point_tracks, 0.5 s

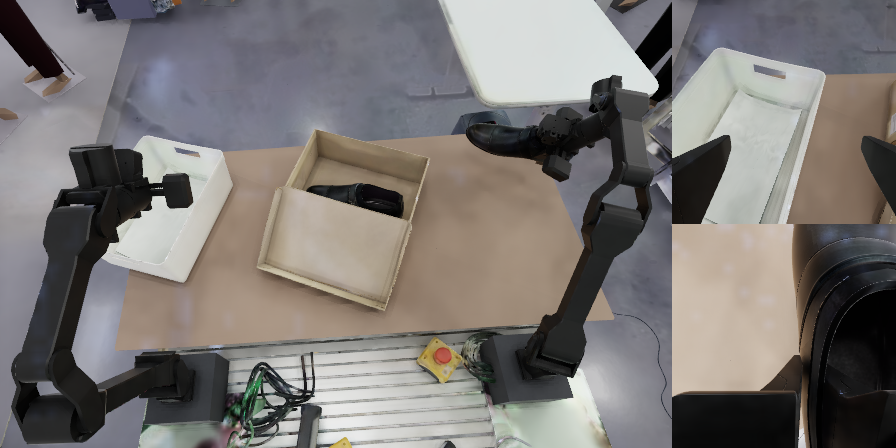R 525 -178 973, -27 20 94, 38 -87 30, 2. L -362 -81 761, -1 -35 94, 100 -5 -1, 86. Camera 902, -2 -49 -87
0: (581.2, 135.1, 0.860)
1: (539.1, 158.5, 0.970)
2: (541.0, 151.4, 0.976)
10: (125.4, 201.4, 0.649)
11: (182.2, 182.4, 0.761)
12: (130.1, 185.1, 0.762)

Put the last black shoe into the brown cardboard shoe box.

0: (588.7, 129.1, 0.832)
1: (544.5, 151.2, 0.944)
2: (546.4, 144.5, 0.949)
10: (125.4, 201.5, 0.649)
11: (182.3, 182.4, 0.761)
12: (130.0, 185.1, 0.762)
